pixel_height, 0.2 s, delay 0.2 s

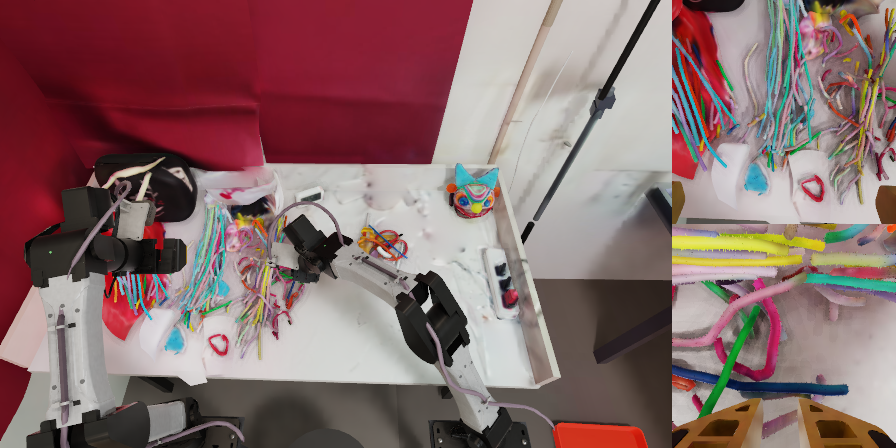R -115 907 492, -38 86 34, 15 -31 94, 16. L -373 671 391, 2 87 49, 100 -2 -1, 94. Camera 981, -2 83 56, 100 2 0

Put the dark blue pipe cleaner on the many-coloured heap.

R296258104500501500501 L152255310
